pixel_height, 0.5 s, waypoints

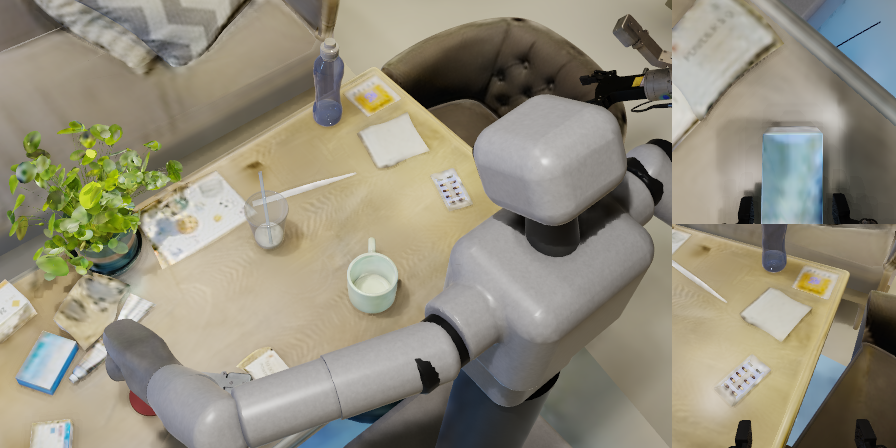R 472 1204 1128, -73 57 39, 46 -1 89, 70. L -220 1486 588, 41 91 0, -12 5 -99, 56. Camera 1521, 0 83 56, 100 0 0

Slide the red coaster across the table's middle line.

L197404090497491508501
